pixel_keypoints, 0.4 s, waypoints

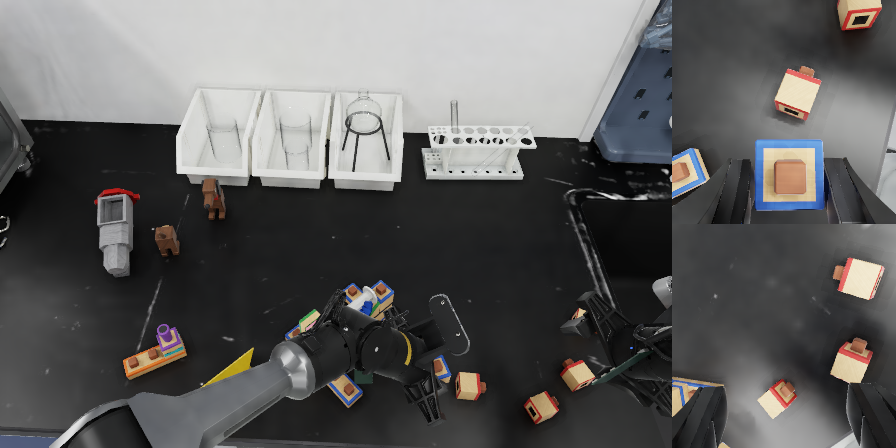R 334 167 637, -17 24 96, 59 80 -9, 56. L 137 210 695, 54 40 74, 27 75 -60, 31. Camera 766, 0 -65 -76

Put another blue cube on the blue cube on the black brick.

R830691493736650495775725495 L557691496599724511593705484
